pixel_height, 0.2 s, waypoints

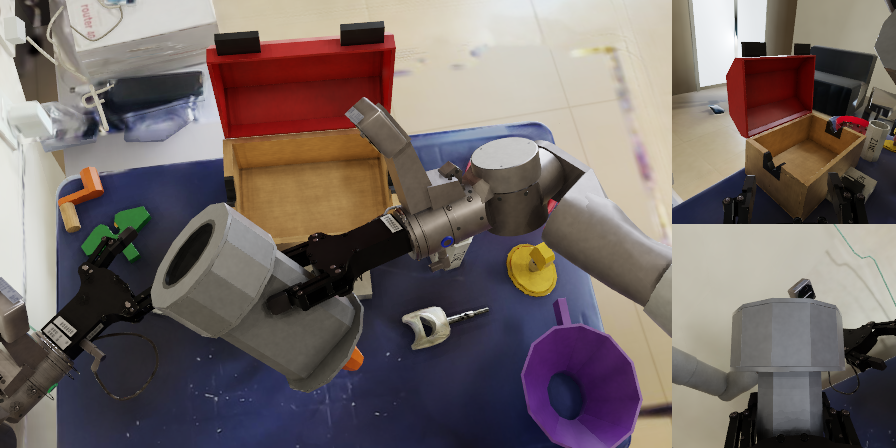R -59 723 214, -91 3 -41, -28 69 67, 54. L -213 829 282, 65 4 76, 76 -13 -64, 67. Camera 988, 0 93 36, 100 0 0

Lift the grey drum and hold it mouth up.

R275281271499500502484 L159278169496504490501
